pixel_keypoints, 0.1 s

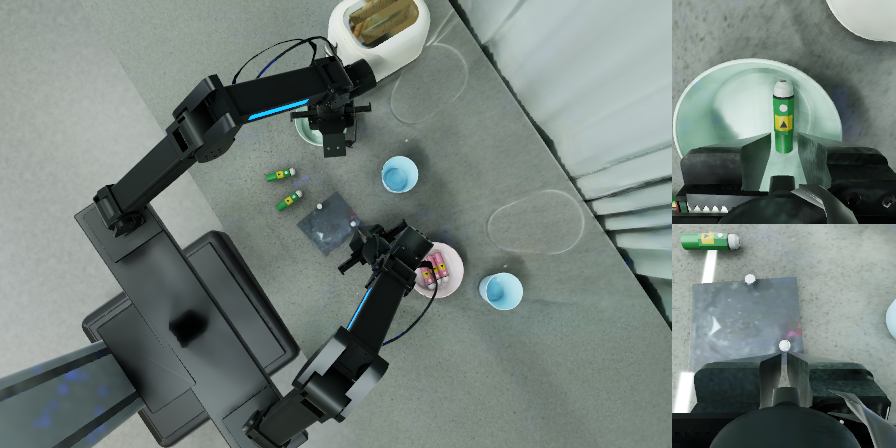R 51 15 1090, -33 -41 85, 82 -58 4, 4. L -11 -227 1117, 0 16 99, 100 -9 1, 23. Camera 1131, 0 -6 -100

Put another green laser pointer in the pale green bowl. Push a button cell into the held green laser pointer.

R545548500520514500526507500 L493317481502349483487350483
